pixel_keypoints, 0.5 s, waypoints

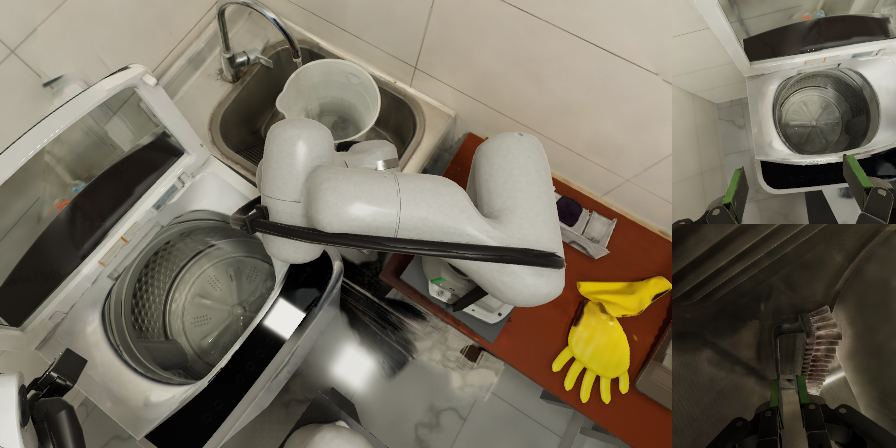R 88 -170 1274, 27 -15 95, -57 -82 3, 18. L -353 201 495, -41 -2 91, 61 -75 25, 87. Camera 1052, 0 -28 -96

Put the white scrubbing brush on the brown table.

R522419519532427519526416519 L170831500238695501163816499
